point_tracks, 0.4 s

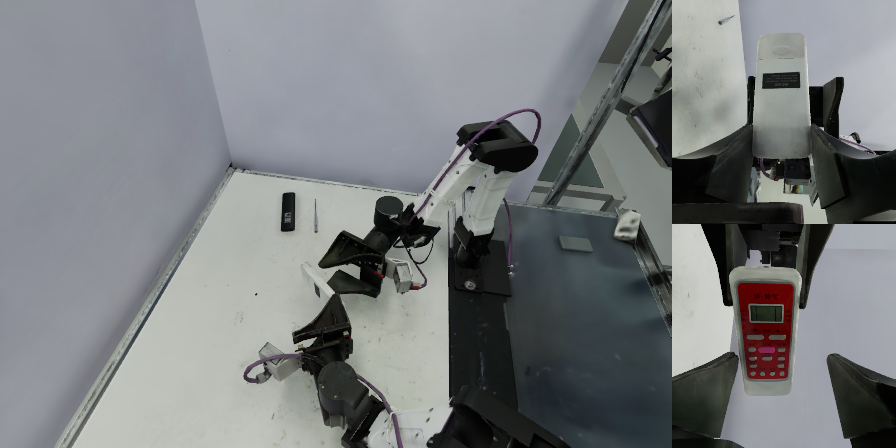R -16 109 766, -55 60 -58, 2 -68 -73, 85. L -6 163 735, -26 -69 68, -1 -70 -71, 54. Camera 826, 1 -68 -73
0: (359.4, 241.0, 0.835)
1: (328.2, 293.5, 0.804)
2: (328.3, 262.6, 0.727)
10: (350.8, 368.7, 0.653)
11: (332.6, 298.6, 0.708)
12: (333.3, 319.5, 0.761)

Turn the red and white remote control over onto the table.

0: (356.8, 232.6, 0.878)
1: (330.6, 284.3, 0.853)
2: (316.3, 251.1, 0.788)
10: (355.4, 361.2, 0.673)
11: (336.1, 296.7, 0.736)
12: (331.5, 315.7, 0.775)
